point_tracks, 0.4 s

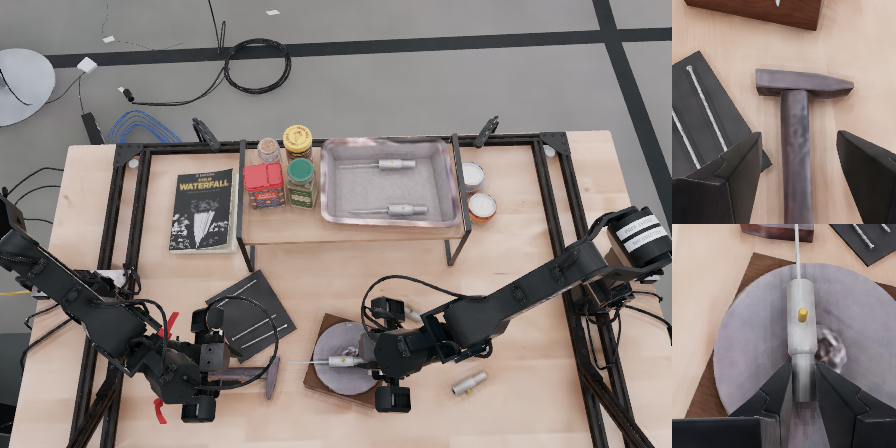R 48 239 957, -61 33 72, -1 -91 40, 12. L -179 257 967, 63 31 71, 0 92 -40, 40. Camera 1046, 0 -42 -91
0: (412.2, 349.0, 0.871)
1: (363.9, 369.5, 0.951)
2: (363.3, 351.1, 0.964)
10: (178.6, 359.8, 0.882)
11: (233.8, 386.5, 0.955)
12: (236.4, 351.9, 0.979)

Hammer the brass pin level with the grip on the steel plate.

0: (408.3, 350.1, 0.880)
1: (360.6, 366.8, 0.962)
2: (360.2, 355.3, 0.970)
10: (160.9, 361.7, 0.903)
11: (219.5, 387.1, 0.971)
12: (222.2, 352.8, 0.995)
